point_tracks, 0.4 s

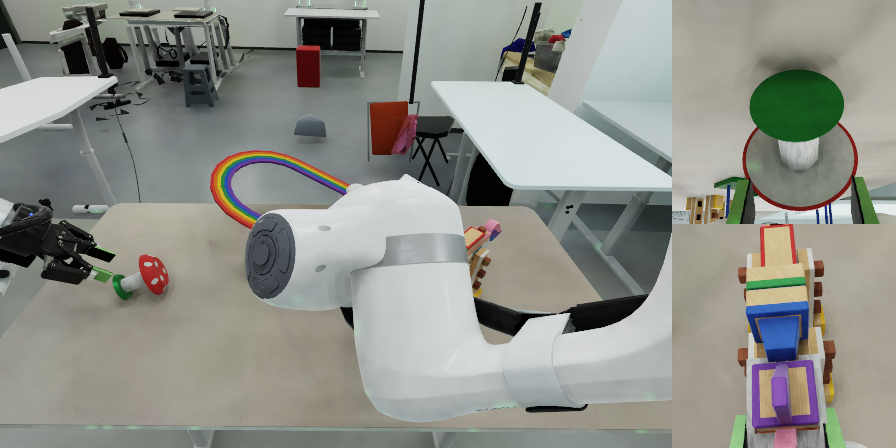R 131 77 567, 56 15 81, 69 46 -56, 42. L -438 78 685, 61 45 65, -35 -59 73, 51. Camera 584, 2 -79 -61
0: (384.4, 268.8, 0.470)
1: (403.2, 262.6, 0.584)
2: (435.2, 283.6, 0.549)
10: (35.0, 238.4, 0.607)
11: (109.7, 253.0, 0.710)
12: (105.2, 277.6, 0.659)

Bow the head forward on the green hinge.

0: (384.5, 268.6, 0.470)
1: (398.0, 258.8, 0.591)
2: (441.4, 287.5, 0.543)
10: (35.0, 238.2, 0.607)
11: (109.7, 253.0, 0.710)
12: (105.1, 277.6, 0.659)
